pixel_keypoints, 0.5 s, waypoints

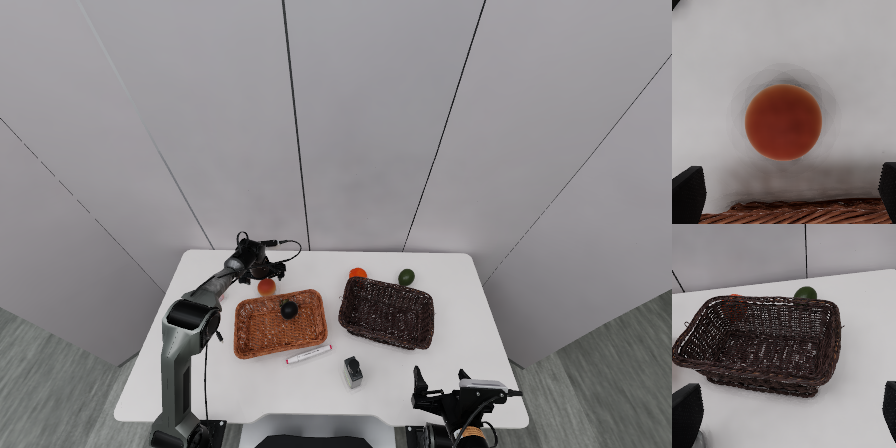R 237 342 658, -2 -36 93, 99 9 5, 100. L -252 193 1015, -5 54 84, 98 -12 13, 99. Camera 1000, 1 -66 -75

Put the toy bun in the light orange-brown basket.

R625803500 L421557508444575507410583507
